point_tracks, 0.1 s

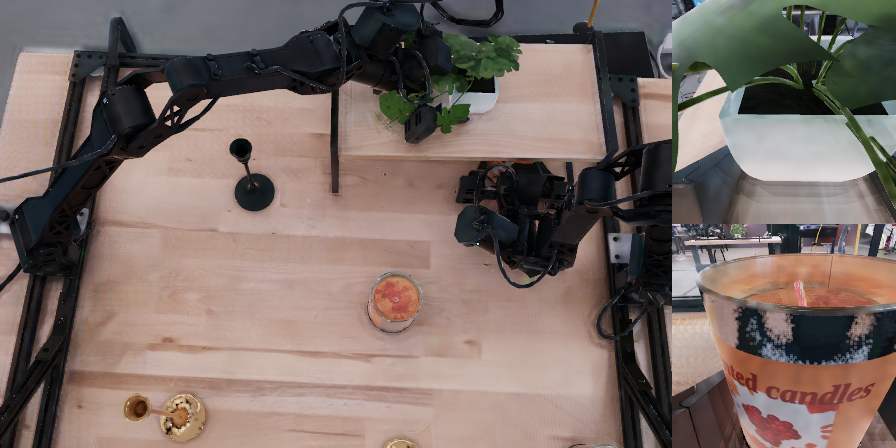R 291 -109 1071, 7 -83 55, 100 7 -3, 79. L 185 -193 959, 89 17 42, -3 94 -33, 77. Camera 999, 0 -33 -94
0: (516.0, 217.9, 1.005)
1: (480.4, 156.7, 1.073)
2: (539.6, 160.4, 1.070)
10: (390.8, 72.9, 0.909)
11: (460.7, 123.5, 0.943)
12: (458.3, 67.0, 0.975)

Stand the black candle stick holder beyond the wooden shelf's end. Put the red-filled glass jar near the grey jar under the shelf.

0: (515.5, 218.0, 1.005)
1: (479.8, 156.6, 1.073)
2: (539.8, 160.7, 1.070)
10: (390.5, 72.1, 0.906)
11: (461.4, 122.9, 0.939)
12: (459.0, 64.4, 0.971)
